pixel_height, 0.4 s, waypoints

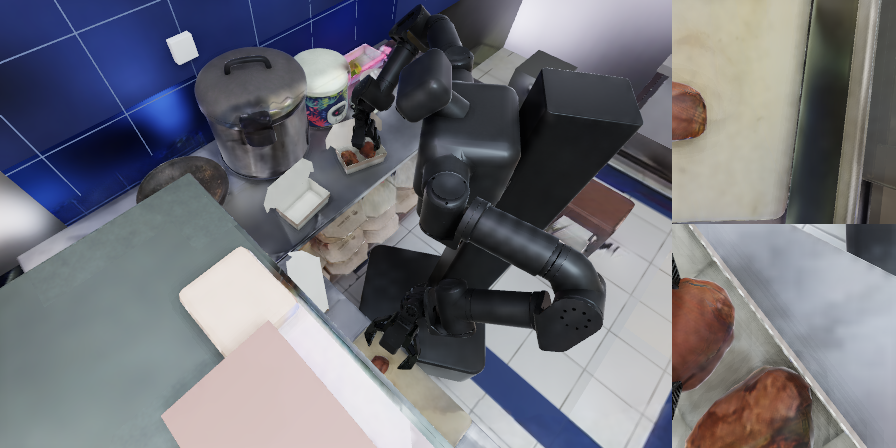R 133 1140 1104, 16 98 10, -96 13 25, 54. L 128 1083 220, -31 87 -38, -78 -1 62, 95. Camera 1194, 0 84 53, 100 0 0

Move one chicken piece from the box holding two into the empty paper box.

R368142108500498501492 L382360111500500500500
